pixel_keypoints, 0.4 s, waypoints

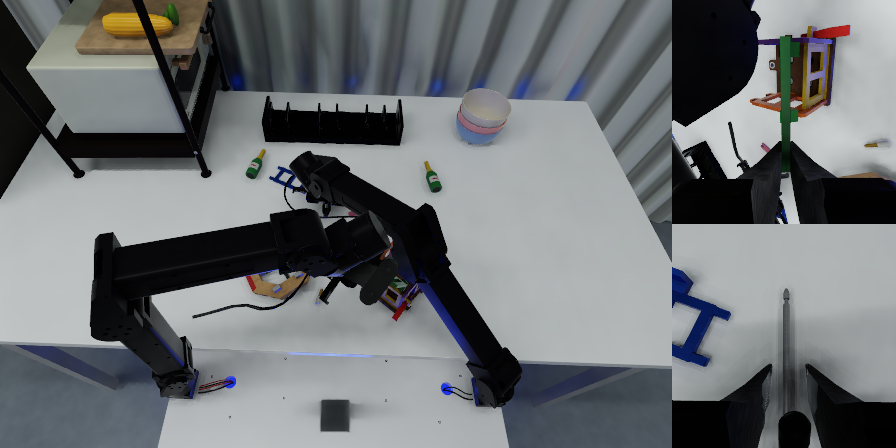R -18 -78 1056, 7 0 100, 99 12 -7, 26. L 50 69 734, 36 12 92, -56 82 11, 6. Camera 853, 1 -56 -83

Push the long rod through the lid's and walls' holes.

R489453506486458505500460506 L504550500524561500529548500
